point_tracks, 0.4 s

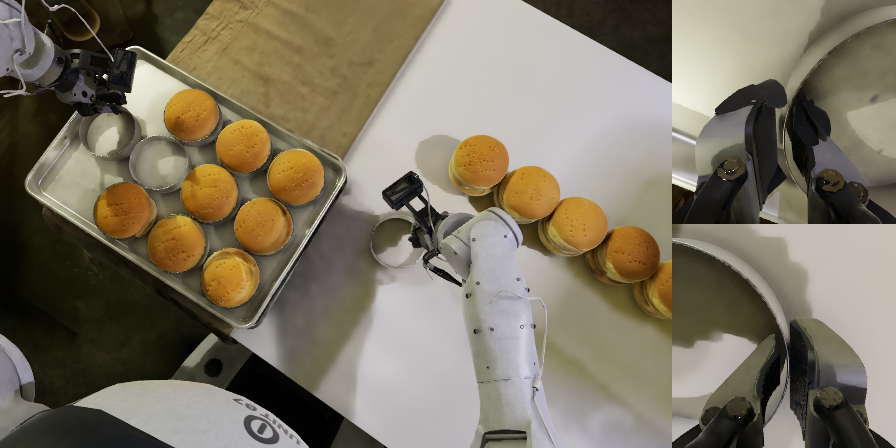R 163 4 945, -23 -12 97, 80 -59 12, 4. L -431 -228 926, 30 21 93, -5 98 -20, 3. Camera 904, 0 -21 -98
0: (445.4, 234.1, 0.829)
1: (413.4, 229.3, 0.944)
2: (422.8, 222.2, 0.947)
10: (62.7, 76.1, 0.815)
11: (113.5, 112.4, 0.924)
12: (115.2, 101.2, 0.929)

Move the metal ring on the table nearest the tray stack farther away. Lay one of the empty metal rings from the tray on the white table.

0: (446.6, 233.7, 0.821)
1: (415.0, 228.4, 0.936)
2: (422.9, 222.4, 0.938)
10: (58.1, 72.8, 0.803)
11: (110.2, 109.1, 0.913)
12: (111.7, 99.5, 0.917)
